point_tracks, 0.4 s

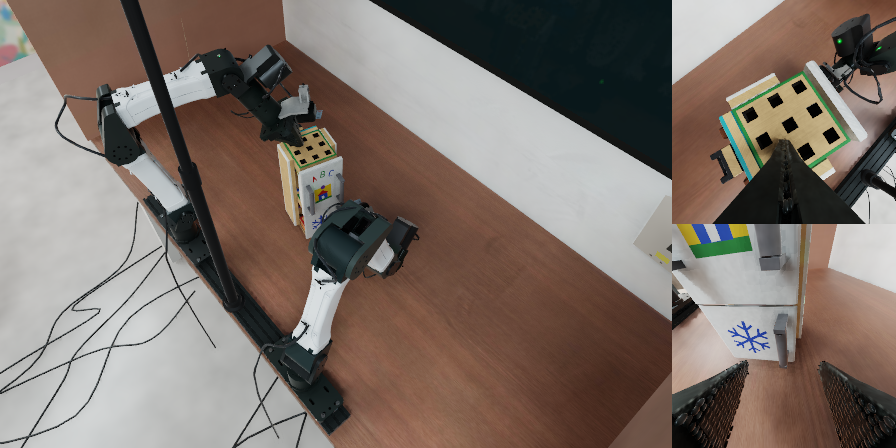R 29 6 1234, -55 -44 71, 83 -42 38, 74. L -87 -193 1107, 56 51 65, -6 81 -58, 0. Camera 1070, 0 -59 -81
0: (375.1, 248.2, 1.149)
1: (332.2, 233.8, 1.217)
2: (361.6, 218.8, 1.252)
10: (264.6, 107.0, 1.029)
11: (298.2, 144.4, 1.101)
12: (299.1, 138.3, 1.113)

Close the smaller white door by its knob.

0: (377.8, 249.3, 1.136)
1: (334.1, 234.5, 1.203)
2: (364.0, 218.0, 1.236)
10: (267.5, 113.5, 1.050)
11: (296.0, 152.1, 1.126)
12: (296.8, 146.3, 1.138)
